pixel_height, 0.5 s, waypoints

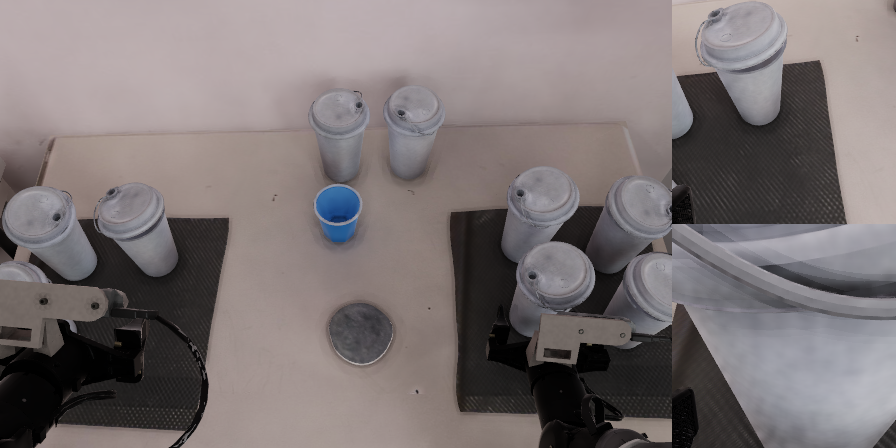R 243 789 321, 8 46 88, 99 1 -10, 93. L -268 609 250, 9 65 76, 99 -1 -11, 93. Camera 848, -3 86 52, 100 3 0

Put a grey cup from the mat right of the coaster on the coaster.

R542304069508505501501 L098323239500500500501
